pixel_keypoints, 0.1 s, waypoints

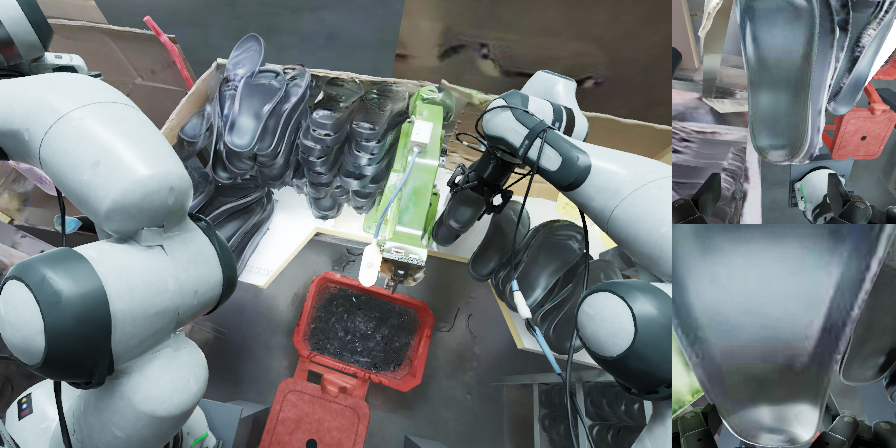R 329 -35 897, -26 70 66, 81 53 -25, 80. L -468 -85 665, 7 73 68, 98 9 -19, 89. Camera 923, 0 -41 -91

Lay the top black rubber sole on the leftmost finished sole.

R651423500616470495637488506 L219344519283429520239426520
